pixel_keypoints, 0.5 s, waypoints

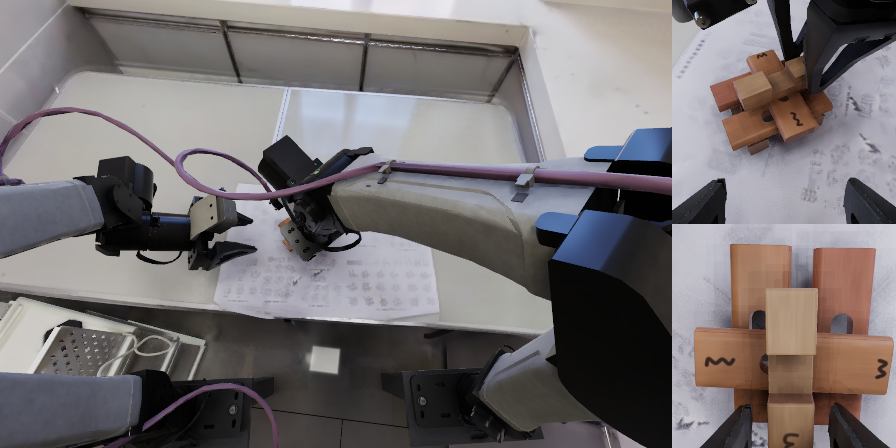R -45 26 536, -18 26 95, 76 -58 30, 33. L -156 20 500, 80 7 59, 24 87 -43, 50. Camera 552, 3 -44 -90

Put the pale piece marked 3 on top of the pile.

R487473359464522388492492394 L333512500414542502409493498
